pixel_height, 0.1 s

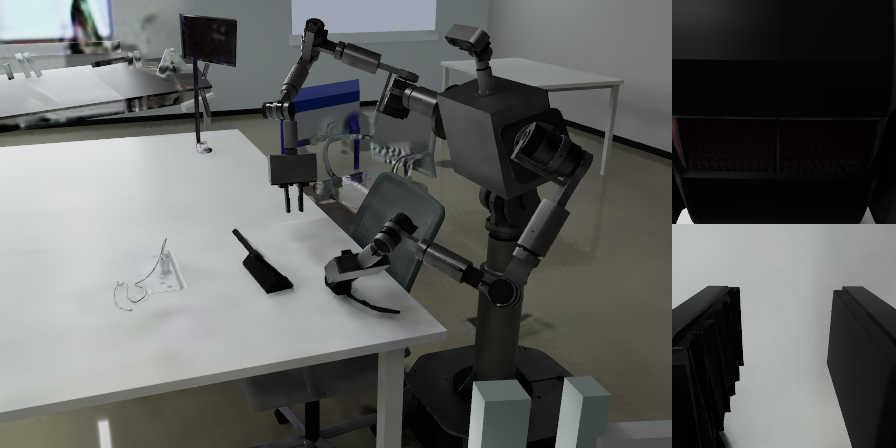R -127 709 2087, 4 99 -16, 96 0 27, 30. L 13 789 1739, -33 62 71, 91 0 42, 46. Camera 840, 0 34 94, 100 0 0

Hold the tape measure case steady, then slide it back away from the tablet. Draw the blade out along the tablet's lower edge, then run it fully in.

R295208131500500500499 L346278052500499500489
